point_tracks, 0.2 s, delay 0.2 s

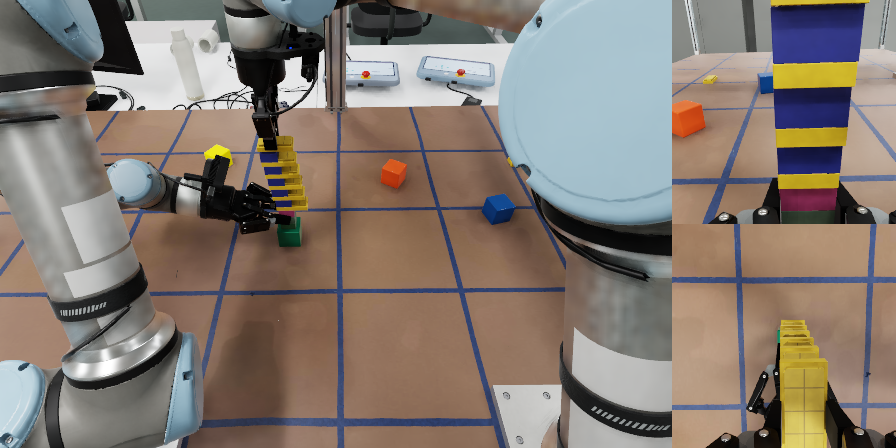R -115 -151 701, 1 69 72, 2 72 -69, 31. L -105 -22 838, 97 17 20, 1 72 -69, 32. Camera 668, -1 -69 -72
0: (262.1, 74.6, 0.614)
1: (272.9, 131.5, 0.718)
2: (270.3, 147.8, 0.683)
10: (229.7, 203.9, 0.814)
11: (285.9, 222.6, 0.820)
12: (287.7, 205.4, 0.856)

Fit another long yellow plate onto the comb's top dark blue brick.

0: (262.6, 78.4, 0.619)
1: (272.6, 139.3, 0.712)
2: (271.5, 145.7, 0.698)
10: (229.7, 204.0, 0.814)
11: (286.5, 217.3, 0.831)
12: (287.2, 210.6, 0.845)
